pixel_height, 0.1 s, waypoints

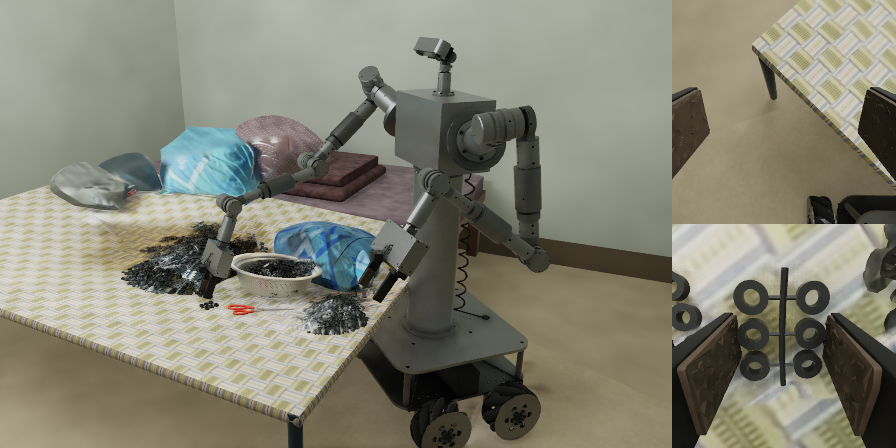R -428 876 1750, -33 91 -23, -48 5 88, 42. L 86 632 1282, -53 82 -19, -35 -1 93, 78. Camera 902, 0 34 94, 100 0 0

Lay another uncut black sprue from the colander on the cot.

R206292026500501500513 L372288270500500500500
